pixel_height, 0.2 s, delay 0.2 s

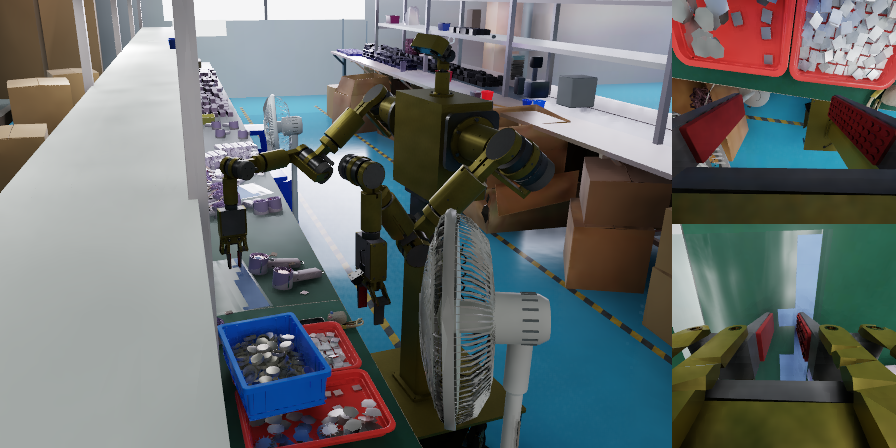R -350 875 2004, 0 100 0, 93 0 37, 26. L 82 723 1344, 1 100 -2, -36 2 93, 83. Camera 891, 0 34 94, 100 0 0

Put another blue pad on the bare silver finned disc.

R234263015500499501496 L370315169
